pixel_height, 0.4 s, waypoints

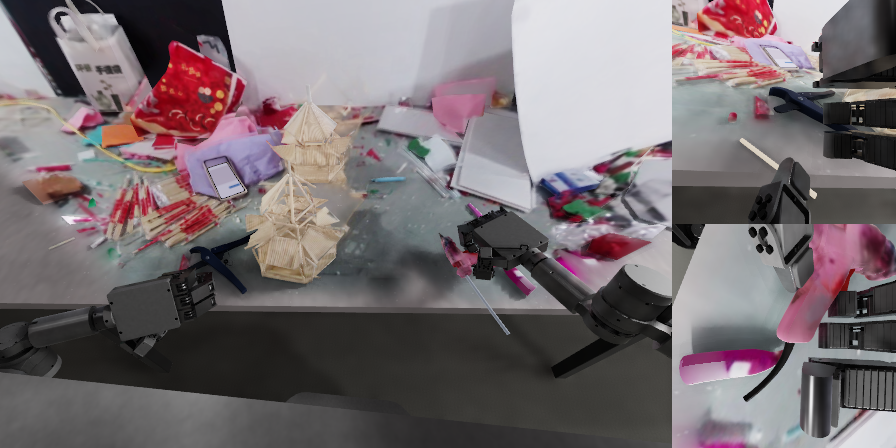R 334 639 426, -1 100 1, -17 1 -99, 23, tips -59 -75 128, -67 -110 133, -37 -114 122, -6 -90 64. L -334 649 338, -15 79 59, 80 -26 54, 28, tips -58 89 122, -59 122 118, -36 147 125, -11 105 32. Base. Head 5 50. Camera 679, -1 77 64, 100 1 0

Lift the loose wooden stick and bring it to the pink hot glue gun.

R478259041500500500487t500500500i500500500m500500500r500500500 L188298024500500500501t500500500 B500500500
